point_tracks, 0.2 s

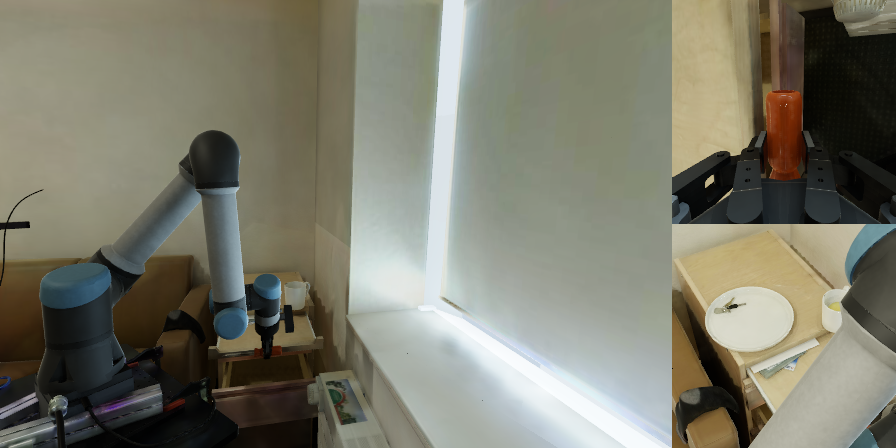R -228 415 1084, -12 84 52, 20 54 -82, 29. Camera 540, 2 -99 -13
0: (267.2, 325.0, 1.021)
1: (266.6, 343.7, 1.104)
2: (267.0, 356.3, 1.064)

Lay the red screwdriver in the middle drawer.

0: (264.7, 338.2, 1.017)
1: (264.2, 357.9, 1.093)
2: (264.4, 363.4, 1.077)
